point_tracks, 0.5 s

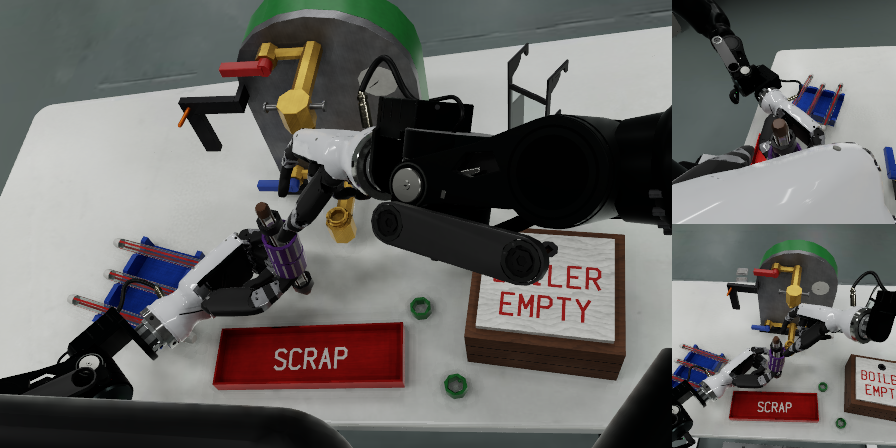R -52 -12 642, -72 49 50, -5 -75 66, 49, tips -42 117 190, -43 182 205, -49 122 151, -69 128 142, -89 134 133. L -46 47 721, 90 -19 -39, 6 -83 55, 14, tips 37 103 197, 40 153 209, 44 111 154, 66 116 149, 87 119 142. Camera 714, -22 -54 -81
0: (373.4, 145.2, 0.582)
1: (283.0, 238.8, 0.619)
2: (283.0, 187.5, 0.664)
3: (-0.042, 0.117, 0.190)
4: (-0.043, 0.182, 0.205)
5: (-0.049, 0.122, 0.151)
6: (-0.069, 0.128, 0.142)
7: (-0.089, 0.134, 0.133)
10: (205.9, 283.5, 0.768)
11: (296.2, 253.5, 0.731)
12: (293.2, 280.2, 0.712)
13: (0.037, 0.103, 0.197)
14: (0.040, 0.153, 0.209)
15: (0.044, 0.111, 0.154)
16: (0.066, 0.116, 0.149)
17: (0.087, 0.119, 0.142)

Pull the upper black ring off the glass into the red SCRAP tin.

0: (364.8, 150.8, 0.586)
1: (275.6, 242.8, 0.623)
2: (275.9, 193.7, 0.667)
10: (206.0, 283.6, 0.769)
11: (295.6, 259.0, 0.727)
12: (293.9, 274.6, 0.716)
13: (0.037, 0.102, 0.197)
